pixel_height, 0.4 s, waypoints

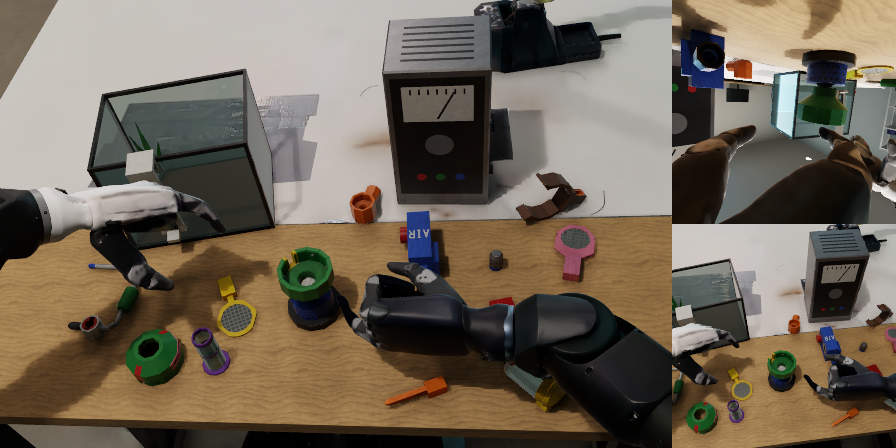R -53 624 436, -49 29 82, -84 8 -53, 57, tips -18 66 182, -20 143 190, -26 87 129, -44 91 126, -64 96 121. L -248 584 461, 47 83 -30, 62 -7 78, 74, tips 9 81 159, 8 176 161, 19 114 109, 37 109 105, 54 114 103. Camera 710, -11 76 64, 99 14 0

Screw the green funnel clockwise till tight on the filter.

R347291059500485492499t500501500i500499500 L246254115500490506505t500501500i500499500r500500500
